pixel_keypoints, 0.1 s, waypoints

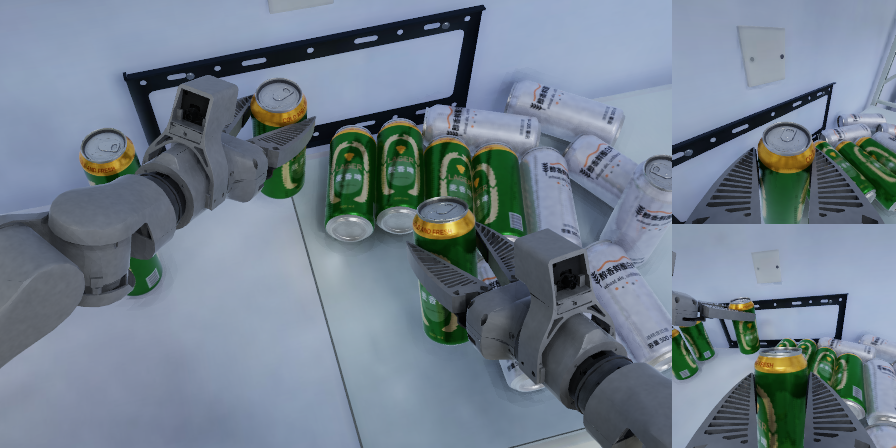R 120 22 796, -39 -43 81, 92 -28 29, 69. L -69 -129 879, 39 -43 81, 90 36 -25, 71. Camera 826, 0 -58 -82

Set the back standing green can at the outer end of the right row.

R674616500590540507630521493 L391393501461350505425330494
